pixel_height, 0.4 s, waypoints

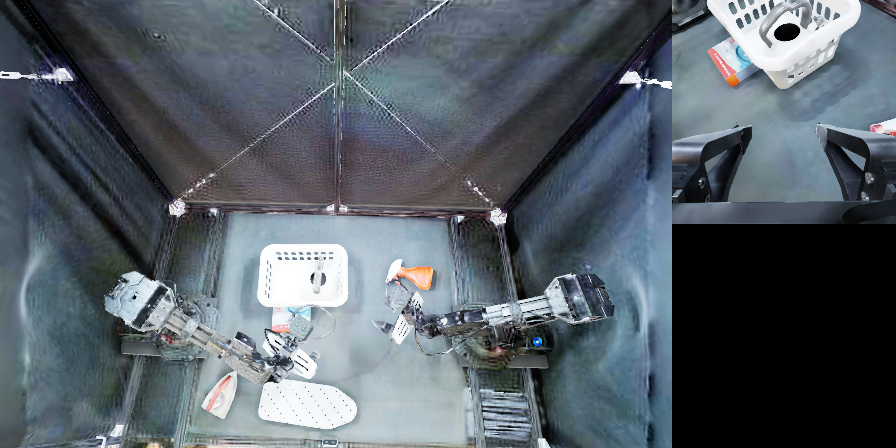R 137 1108 253, -66 68 32, 55 15 82, 62. L -78 1087 154, 36 85 39, -84 11 53, 62. Camera 1244, 1 90 44, 100 -1 0

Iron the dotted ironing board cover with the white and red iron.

L291354156499498502500
